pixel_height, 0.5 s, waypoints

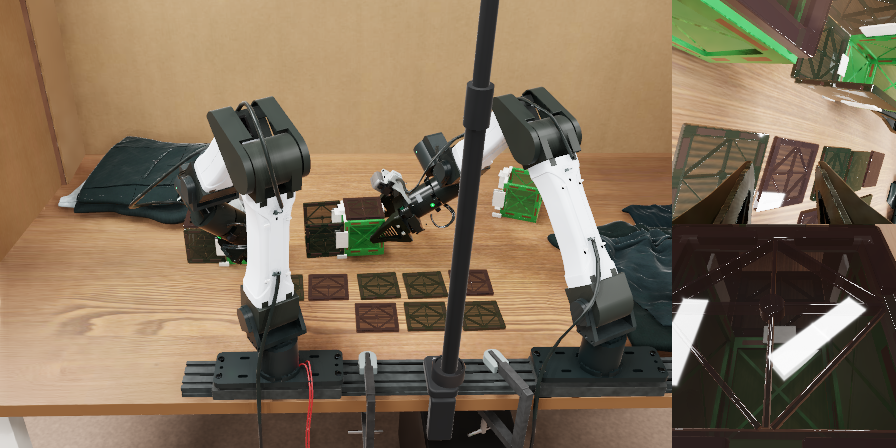R 75 821 1250, -84 54 -6, -8 -1 100, 78. L -115 782 1129, 53 70 48, 65 -70 30, 33. Camera 862, 0 54 84, 100 0 0

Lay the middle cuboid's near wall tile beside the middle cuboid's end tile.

R374228042500500500490 L302216118443433501501
